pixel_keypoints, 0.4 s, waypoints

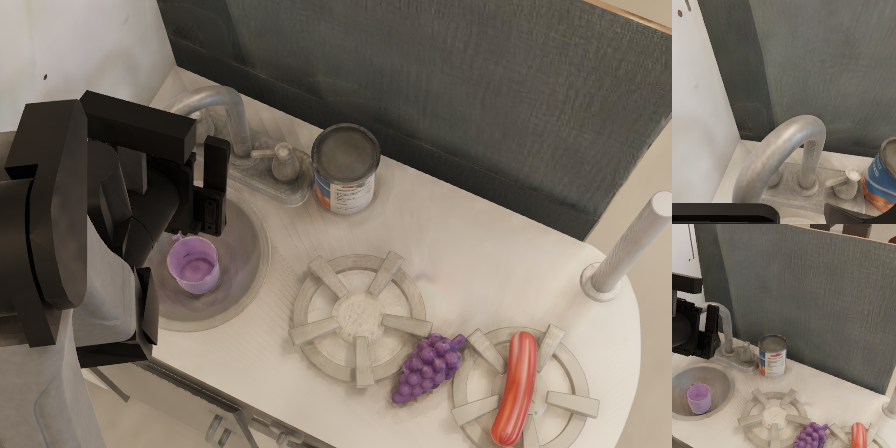R -142 -57 879, 26 -66 70, 96 26 -10, 71. Camera 883, 0 -37 -93

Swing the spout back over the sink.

R318574488338413483422460479
